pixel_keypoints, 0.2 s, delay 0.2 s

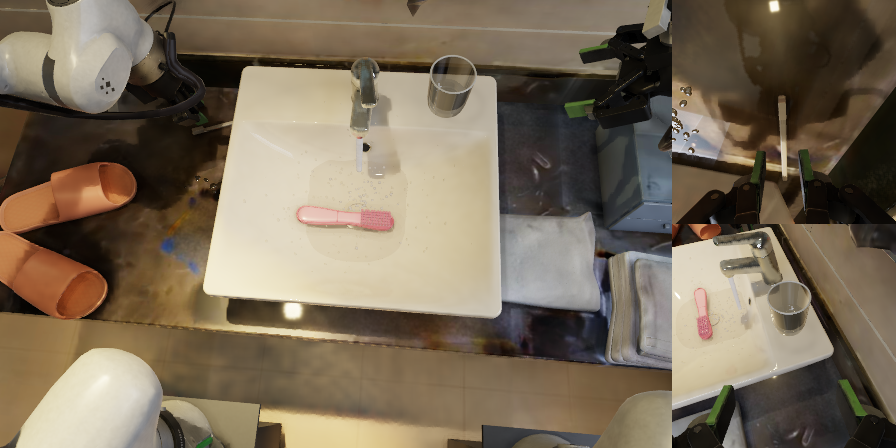R 339 -201 732, -69 -3 72, 35 -88 31, 91. L -267 -218 991, 24 27 93, -28 -90 34, 34. Camera 918, -4 -34 -94

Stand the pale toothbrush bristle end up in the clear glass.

R832266500727336501743247499 L333291519362321518369358517
